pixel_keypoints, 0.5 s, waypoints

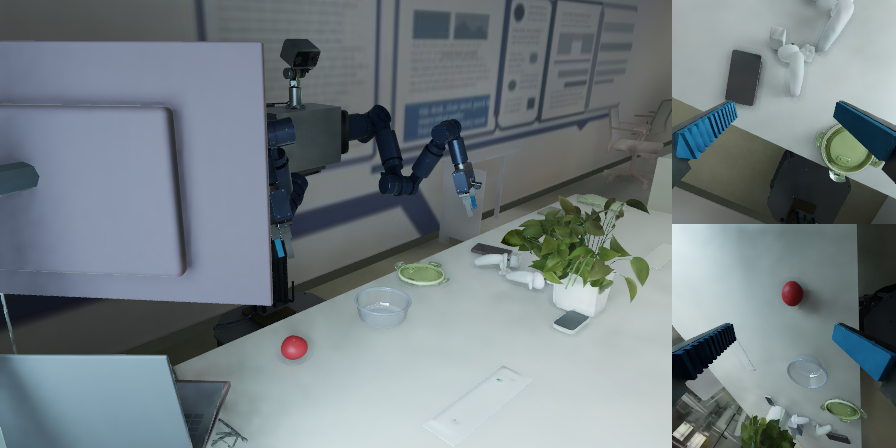R -131 74 1285, 24 97 6, -35 3 94, 92. L 499 -55 1828, 29 93 21, -39 32 -86, 92. Base. Camera 783, 0 -94 -34

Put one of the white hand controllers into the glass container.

R438476500455544496444542502 L627431500633484503637472497 B524506500
